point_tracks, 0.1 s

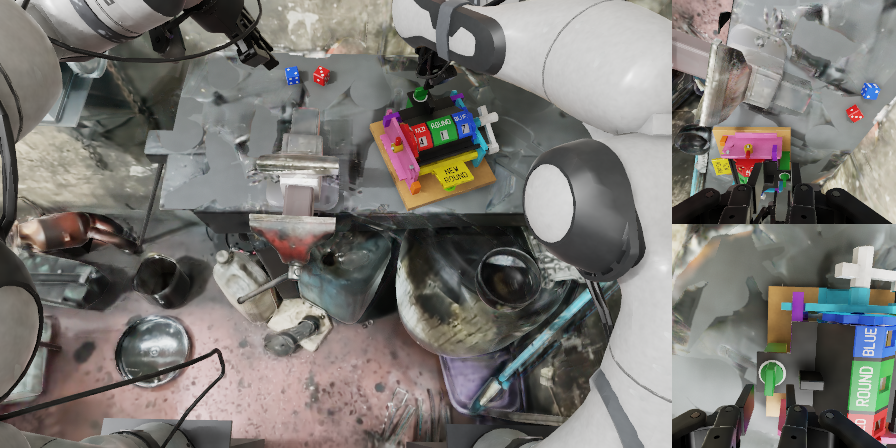R 184 -298 963, -3 37 93, 36 87 -34, 30. L -113 -275 770, 41 23 88, -33 -86 38, 27. Camera 922, 1 -39 -92
0: (439.7, 34.0, 0.851)
1: (421.0, 68.5, 0.971)
2: (431.5, 87.3, 0.954)
10: (220.7, 8.2, 0.664)
11: (262.7, 44.7, 0.779)
12: (270.6, 65.6, 0.761)

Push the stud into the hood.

0: (437.2, 32.4, 0.856)
1: (420.4, 67.8, 0.976)
2: (430.3, 86.4, 0.958)
10: (207.2, 8.4, 0.652)
11: (248.5, 48.1, 0.768)
12: (256.4, 68.9, 0.750)
